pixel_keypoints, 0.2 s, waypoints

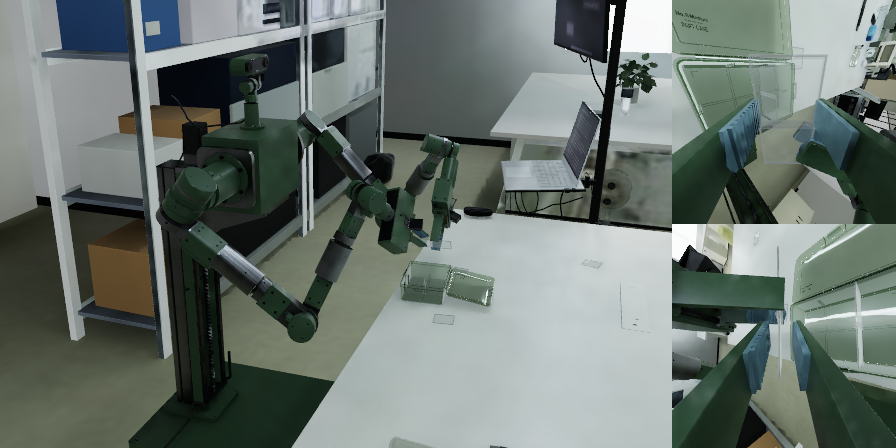R 227 40 1858, 63 42 65, -18 90 -40, 20. L 268 46 1876, -23 89 -39, -19 -44 -88, 48. Base. Camera 822, 0 -94 -34

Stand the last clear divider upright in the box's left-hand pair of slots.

R559496503586516502584533504 L607467500598519503600532498
